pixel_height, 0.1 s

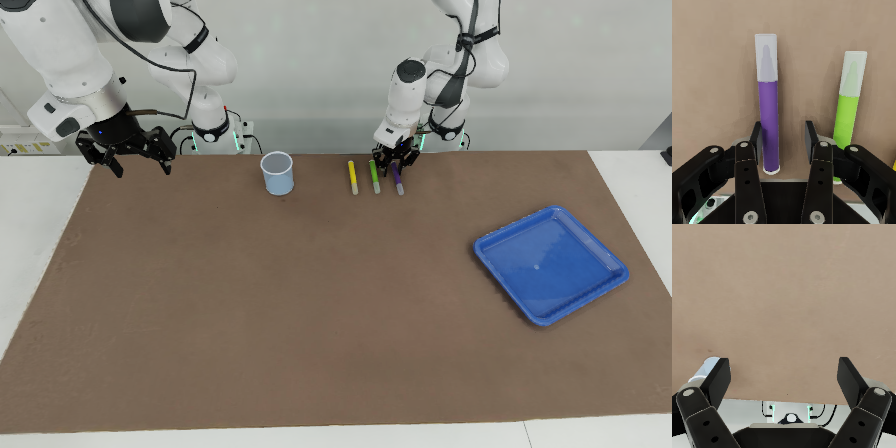R -356 544 503, 2 100 7, -100 2 -7, 88. L 188 859 812, 0 100 -1, -100 0 -10, 42. Camera 875, 1 81 58, 100 -2 0

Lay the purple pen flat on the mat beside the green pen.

L393169027500500500499
